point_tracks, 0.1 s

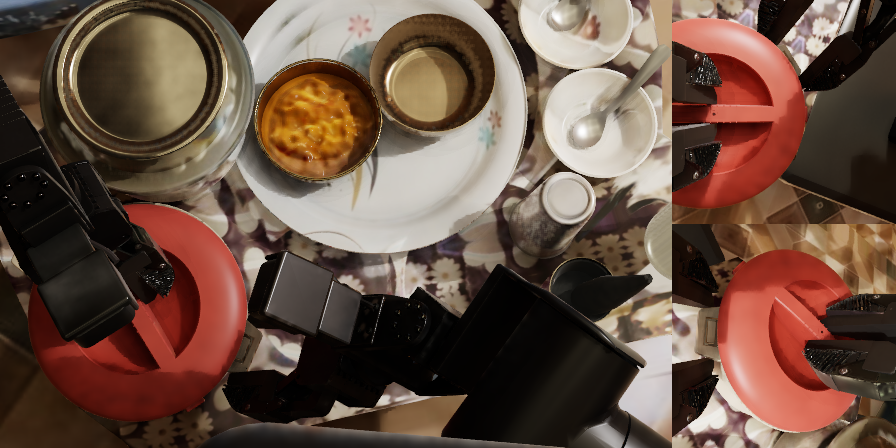R -80 113 876, -66 11 74, 26 -89 36, 46. L -176 66 841, 18 49 85, -84 52 -13, 18. Camera 951, 0 -22 -98
0: (335.7, 348.8, 0.787)
1: (235.2, 385.5, 0.864)
2: (257.1, 316.1, 0.888)
10: (72.8, 233.0, 0.738)
11: (110.2, 312.9, 0.838)
12: (148.8, 289.1, 0.843)

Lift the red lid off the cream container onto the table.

0: (336.0, 350.2, 0.788)
1: (243.2, 362.3, 0.873)
2: (249.9, 341.2, 0.881)
10: (68.1, 232.7, 0.714)
11: (117.5, 308.7, 0.816)
12: (138.4, 295.8, 0.818)
